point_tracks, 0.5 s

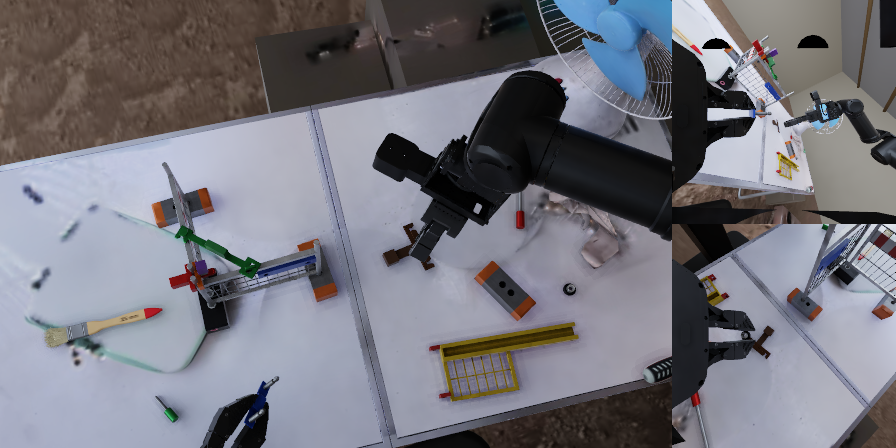R 135 35 1104, -18 45 88, 45 -76 48, 19. L -114 255 980, 51 -71 49, 73 65 19, 14. Camera 1112, 0 -34 -94
0: (446.1, 211.1, 0.999)
1: (417.0, 256.0, 1.095)
2: (426.6, 237.0, 1.113)
10: (202.4, 483.7, 0.922)
11: (263.2, 414.2, 0.983)
12: (244.7, 399.5, 0.977)

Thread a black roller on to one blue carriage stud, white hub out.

0: (427.6, 233.7, 0.974)
1: (392.8, 277.1, 1.065)
2: (397.7, 267.5, 1.077)
10: (224.8, 479.4, 0.929)
11: (282.0, 409.7, 0.989)
12: (271.3, 400.7, 0.987)
